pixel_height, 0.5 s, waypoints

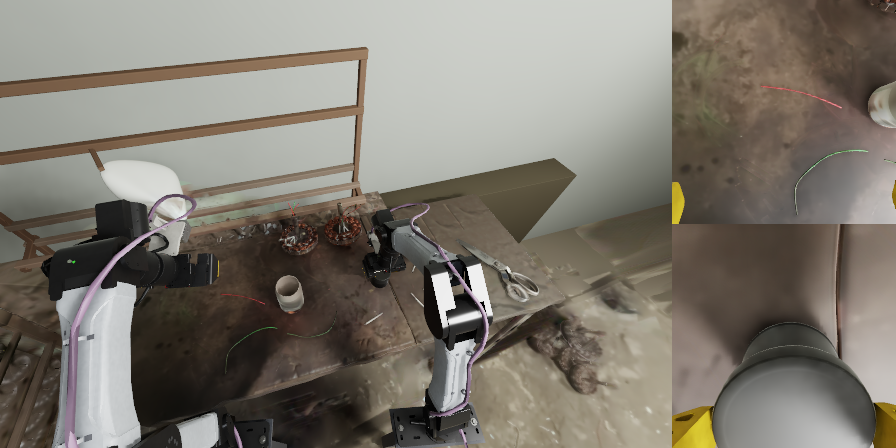R 143 765 456, -4 99 12, 97 1 24, 65. L -324 509 305, -4 87 49, 100 1 7, 94. Camera 817, 0 76 65, 100 0 0

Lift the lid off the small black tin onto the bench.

R364261059500500500495
